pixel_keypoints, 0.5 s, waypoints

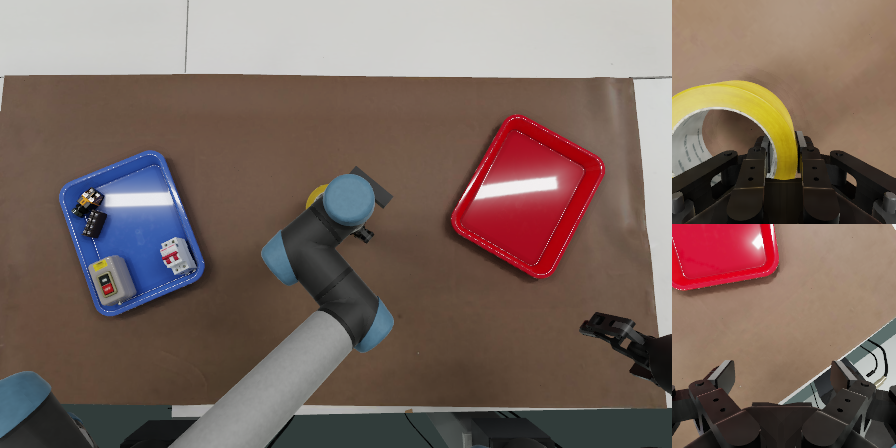R 415 187 548, 0 15 99, 76 64 -10, 85. L 22 -2 819, 0 12 99, 76 64 -8, 19. Camera 876, 0 -13 -99

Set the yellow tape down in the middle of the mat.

L511487508512503508506496506
